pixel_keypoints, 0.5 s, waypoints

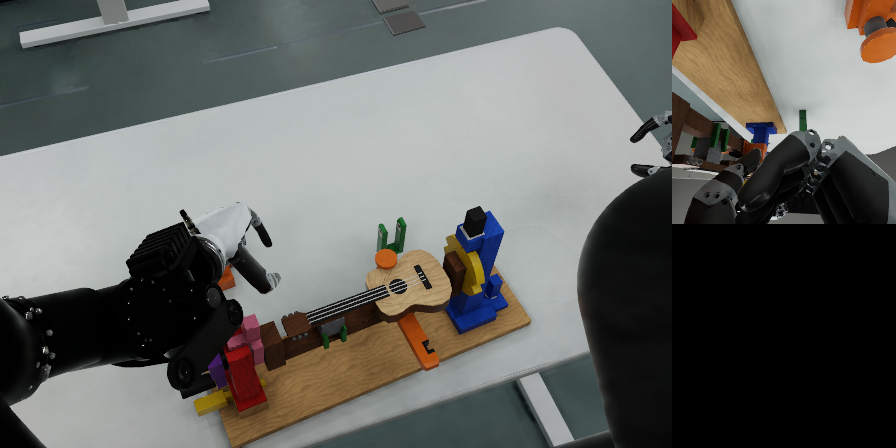R 357 -84 861, -98 -11 17, 17 -91 39, 32, tips -46 122 179, -51 176 197, -52 124 145, -72 130 134, -91 136 124. L -77 43 864, 71 26 65, -26 -77 59, 44, tips 51 106 185, 54 185 196, 55 125 144, 76 130 135, 96 133 126. Camera 858, 0 -58 -82

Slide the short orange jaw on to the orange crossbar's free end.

R883410500797427499797365501t500501500i500500500r500500500 L284517553356509560374571563i500500500
